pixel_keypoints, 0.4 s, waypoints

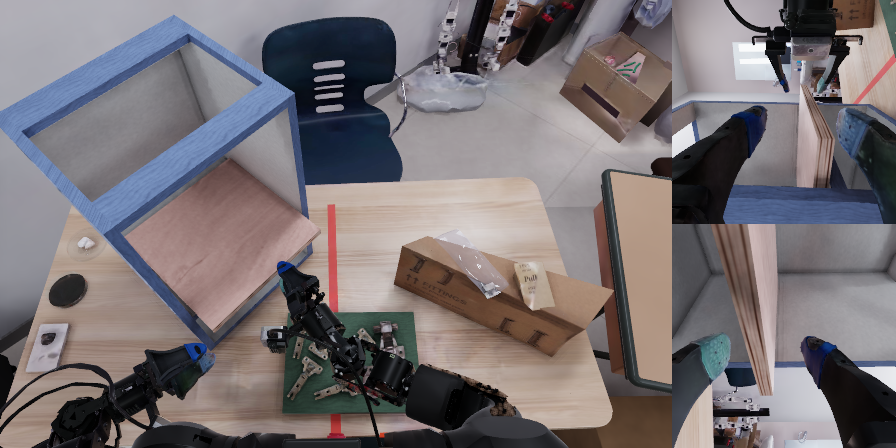R -98 90 804, -59 -67 44, 0 -55 -84, 52. L -211 211 712, 86 -43 26, 0 51 86, 51. Camera 925, -1 -52 -85

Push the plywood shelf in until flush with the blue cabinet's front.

R489656495448604497442574493 L300753493378703497366684491
